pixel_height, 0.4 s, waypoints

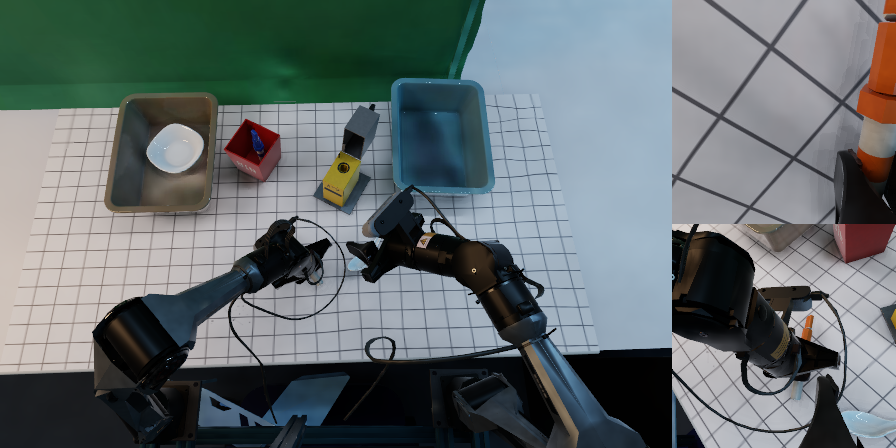R 51 639 196, -65 67 36, 63 22 75, 41. L -54 856 196, 10 99 12, 78 -15 61, 16. Camera 878, 1 94 33, 100 -1 0

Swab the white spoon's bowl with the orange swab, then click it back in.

R337239226498489506501 L307263045522526490484
